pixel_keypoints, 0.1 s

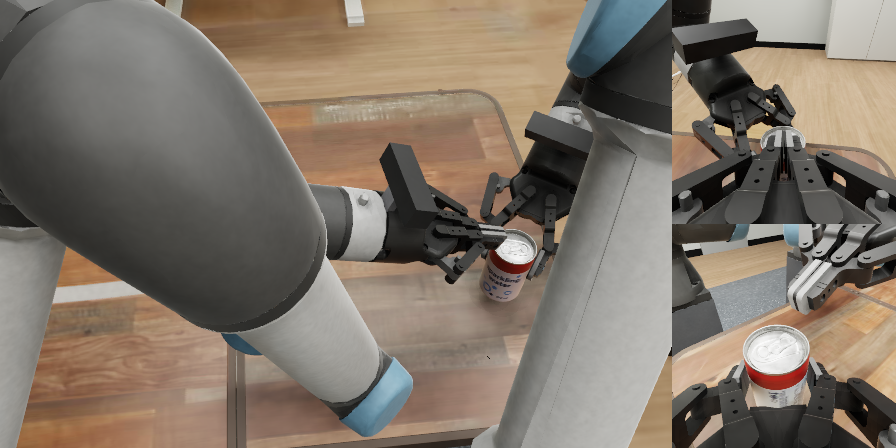R 217 41 800, -47 88 -10, -85 -41 32, 50. L 174 14 739, 90 8 43, 22 77 -60, 1. Camera 740, 0 -61 -79

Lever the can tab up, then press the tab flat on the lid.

R713431510684563519661548502 L546499479647543463629479496
